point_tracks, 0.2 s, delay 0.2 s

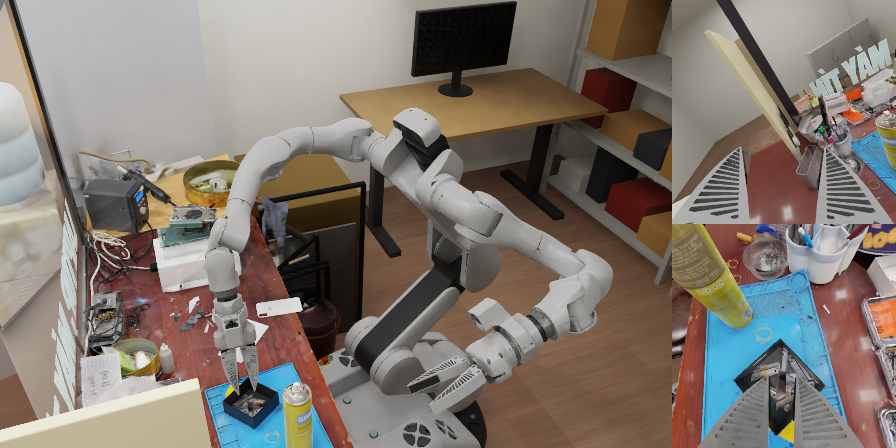R -228 409 1491, 15 96 23, -97 19 -17, 31. L 163 313 1076, -87 47 -18, -22 -4 98, 98. Base. Camera 1275, 0 -83 -56
0: (236.5, 342.6, 1.464)
1: (255.5, 383.9, 1.495)
2: (235.5, 388.6, 1.487)
10: (479.8, 362.5, 1.097)
11: (414.2, 386.2, 1.133)
12: (438.0, 407.0, 1.018)
base: (0.000, 0.000, 0.000)

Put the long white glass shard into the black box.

0: (236.9, 342.0, 1.462)
1: (256.3, 383.3, 1.493)
2: (235.7, 388.2, 1.485)
10: (479.8, 362.3, 1.097)
11: (414.1, 385.9, 1.134)
12: (438.2, 407.2, 1.017)
